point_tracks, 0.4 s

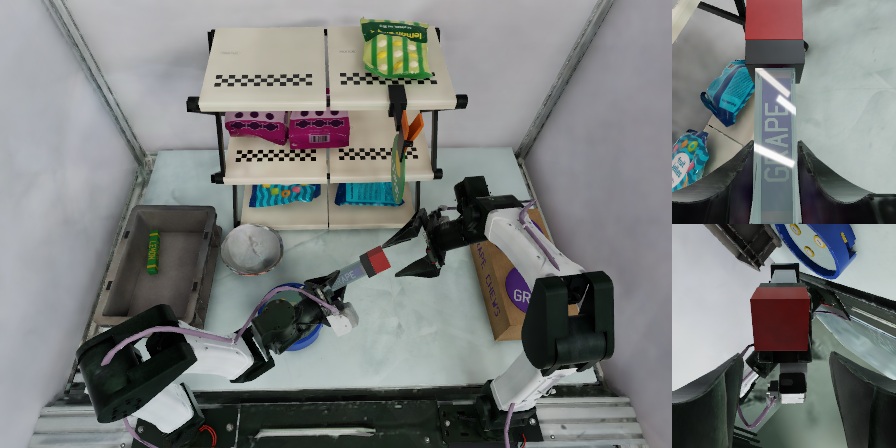R 123 68 845, -85 28 45, 42 87 25, 65. L 7 120 867, 75 -51 42, 46 86 23, 28. Camera 925, 1 -56 -83
0: (452.3, 242.1, 0.791)
1: (387.6, 239.3, 0.835)
2: (403.4, 274.5, 0.856)
10: (294.6, 315.0, 0.817)
11: (344.6, 290.1, 0.873)
12: (334.3, 271.3, 0.861)

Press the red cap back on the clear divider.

0: (465.4, 243.9, 0.762)
1: (396.6, 244.2, 0.793)
2: (413.9, 271.5, 0.840)
10: (294.4, 314.3, 0.817)
11: (341.6, 284.0, 0.869)
12: (337.3, 276.2, 0.864)
